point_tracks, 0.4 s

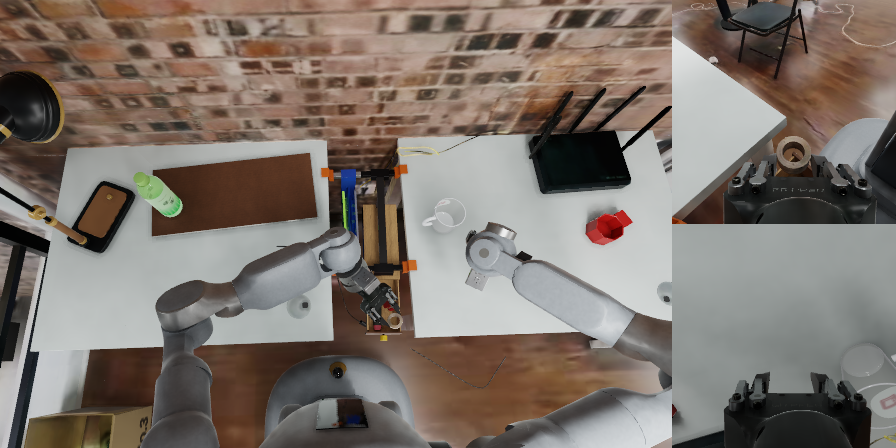R 396 46 1098, 28 -5 96, -89 -39 24, 50. L 155 257 1107, 52 66 54, -71 69 -15, 40. Camera 1148, 0 -31 -95
0: (487.3, 245.6, 0.983)
1: (497.1, 246.4, 1.090)
2: (471.6, 235.8, 1.106)
10: (372.5, 294.3, 1.042)
11: (385.9, 327.6, 1.102)
12: (401.3, 311.5, 1.111)

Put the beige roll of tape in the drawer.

0: (487.2, 245.6, 0.983)
1: (497.1, 246.5, 1.090)
2: (471.4, 235.8, 1.107)
10: (370.3, 295.7, 1.081)
11: (388.4, 322.6, 1.145)
12: (393.4, 317.4, 1.148)
